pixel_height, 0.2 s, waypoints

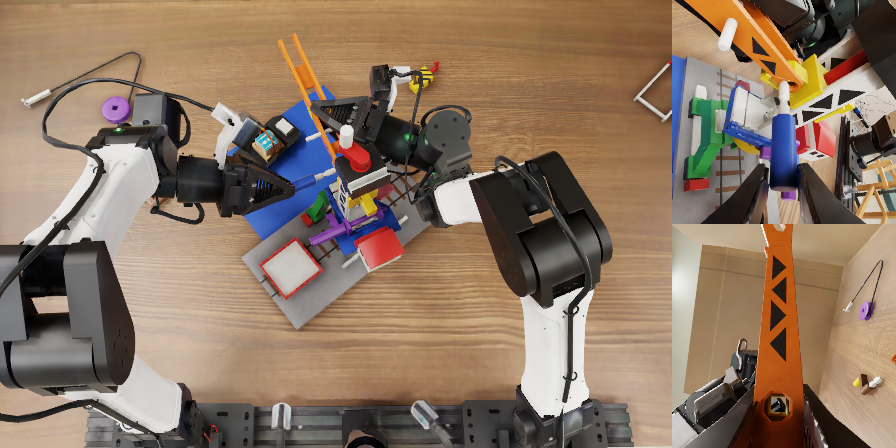R -32 710 400, -94 -12 33, -7 98 16, 22. L -81 722 288, 93 36 5, 31 -71 -63, 14. Camera 890, -1 95 31, 100 1 0

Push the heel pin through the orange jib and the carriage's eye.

R318111180499500500478 L286190170499501500486
